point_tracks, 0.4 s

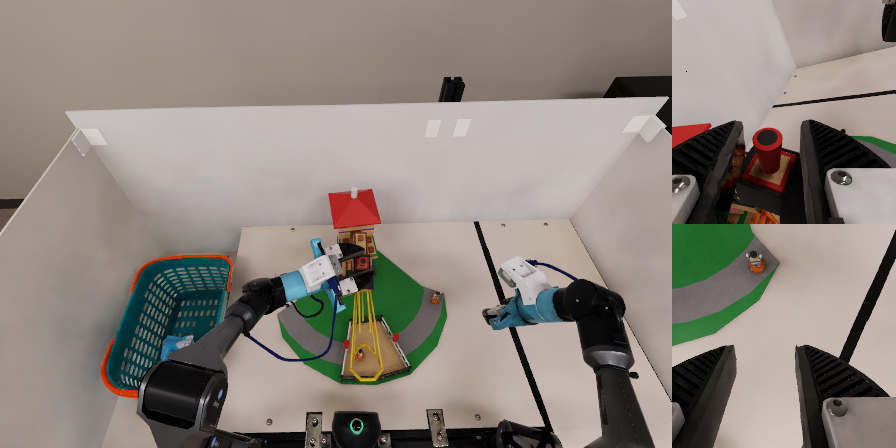R 360 189 770, -17 28 94, 90 -35 27, 40. L 62 87 787, 90 -24 36, 35 90 -26, 36. Camera 905, -1 -63 -78
0: (537.1, 306.5, 0.657)
1: (487.6, 315.0, 0.762)
2: (508.4, 303.9, 0.778)
10: (314.6, 278.5, 0.744)
11: (368.2, 274.2, 0.779)
12: (359.0, 251.1, 0.794)

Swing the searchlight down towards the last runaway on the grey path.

0: (537.1, 306.6, 0.657)
1: (487.5, 315.1, 0.762)
2: (508.5, 303.9, 0.778)
10: (315.0, 277.2, 0.742)
11: (367.9, 270.8, 0.778)
12: (359.9, 251.1, 0.791)
